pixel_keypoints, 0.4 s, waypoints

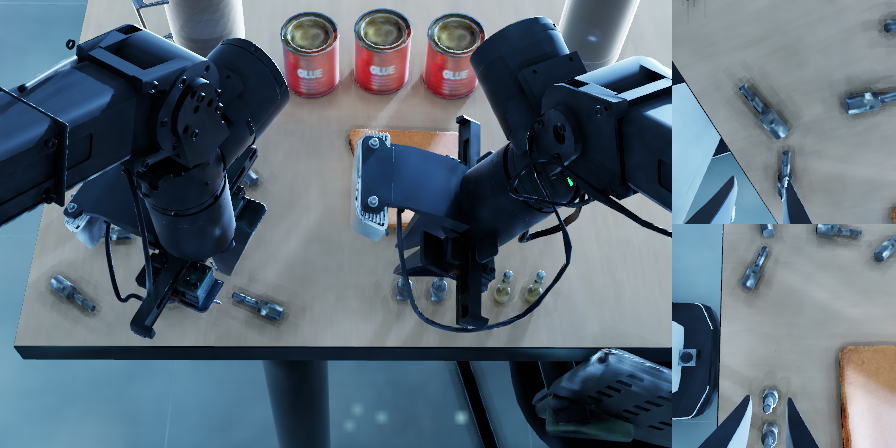R 59 24 720, -54 39 75, 8 -86 51, 20. L -99 47 724, 0 52 85, 42 -77 47, 28. Camera 698, 0 -52 -86

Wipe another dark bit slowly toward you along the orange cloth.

R744354568612466526610406526 L404476512430562509406627512
